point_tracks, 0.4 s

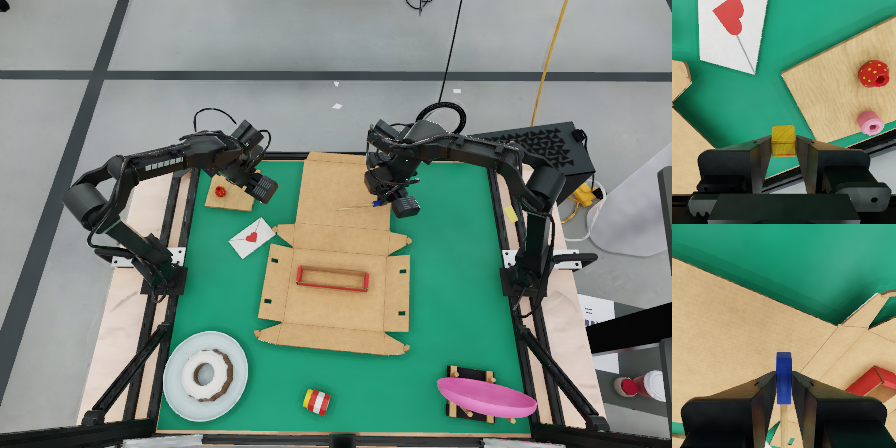R 120 -61 1021, -29 54 79, 37 82 -43, 11. L -223 -103 1059, 18 22 96, -82 -50 26, 22. Camera 1012, -1 -40 -91
0: (401.5, 170.7, 0.926)
1: (379.7, 195.9, 1.027)
2: (384.7, 205.5, 1.014)
10: (234.2, 170.2, 0.944)
11: (247.1, 182.0, 1.065)
12: (259.1, 189.5, 1.054)

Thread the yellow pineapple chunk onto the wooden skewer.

0: (394.2, 163.4, 0.929)
1: (373.0, 191.8, 1.026)
2: (376.9, 197.7, 1.018)
10: (236.6, 175.5, 0.929)
11: (252.8, 184.1, 1.050)
12: (263.7, 191.2, 1.039)
